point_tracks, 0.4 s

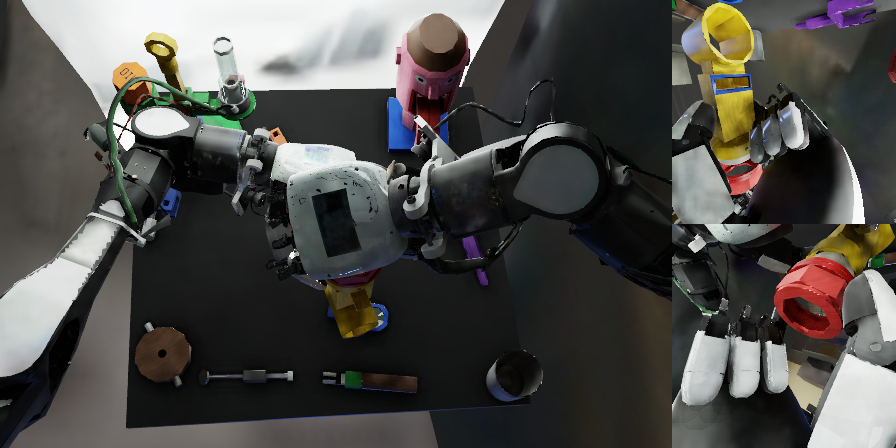R 13 19 661, 2 59 81, 99 -9 4, 61, tips 40 109 64, 43 22 71, 24 70 -1, 38 69 -17, 50 68 -32. L 10 50 753, 32 94 -6, 95 -32 2, 40, tips 22 -100 77, 22 -32 79, 20 -72 15, 37 -71 4, 53 -69 -8. Camera 854, 0 -37 -93
0: (349.7, 161.6, 0.564)
1: (308.0, 248.1, 0.659)
2: (391.8, 240.2, 0.663)
3: (0.040, 0.109, 0.064)
4: (0.043, 0.022, 0.071)
5: (0.024, 0.070, -0.001)
6: (0.038, 0.069, -0.017)
7: (0.050, 0.068, -0.032)
10: (310.1, 166.6, 0.760)
11: (371.1, 260.3, 0.753)
12: (319.5, 278.1, 0.752)
13: (0.022, -0.100, 0.077)
14: (0.022, -0.032, 0.079)
15: (0.020, -0.072, 0.015)
16: (0.037, -0.071, 0.004)
17: (0.053, -0.069, -0.008)

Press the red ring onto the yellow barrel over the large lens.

0: (352.5, 167.2, 0.575)
1: (329.4, 250.5, 0.670)
2: (367.6, 247.1, 0.673)
10: (310.1, 166.5, 0.760)
11: (354.0, 266.1, 0.753)
12: (336.8, 272.0, 0.753)
